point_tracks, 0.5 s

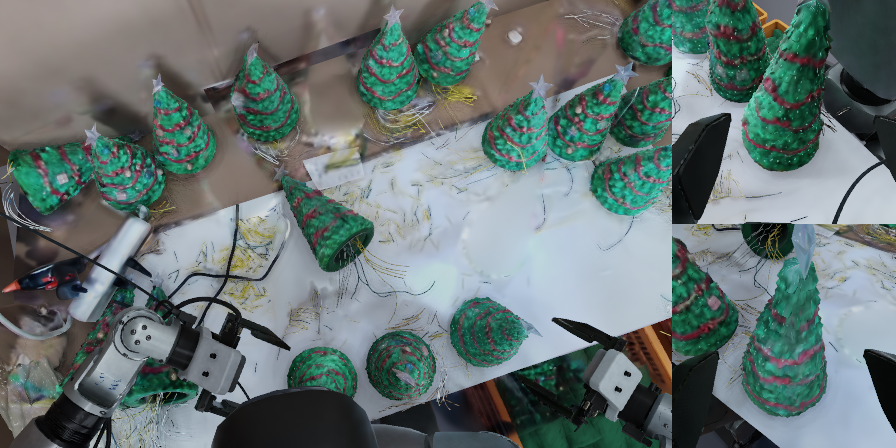R 267 163 699, -71 -40 57, 60 -78 20, 81. L -84 195 680, 82 43 38, -38 90 -22, 81. Camera 855, 0 -22 -97
0: (640.0, 406.7, 0.630)
1: (522.6, 384.0, 0.689)
2: (563.6, 319.2, 0.709)
10: (179.8, 346.4, 0.635)
11: (252.1, 419.2, 0.670)
12: (284.7, 341.8, 0.691)

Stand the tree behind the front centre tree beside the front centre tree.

0: (664.6, 339.3, 0.613)
1: (551.9, 290.9, 0.685)
2: (615.2, 249.1, 0.698)
10: (180.0, 346.5, 0.635)
11: (252.1, 419.7, 0.669)
12: (285.0, 341.5, 0.691)
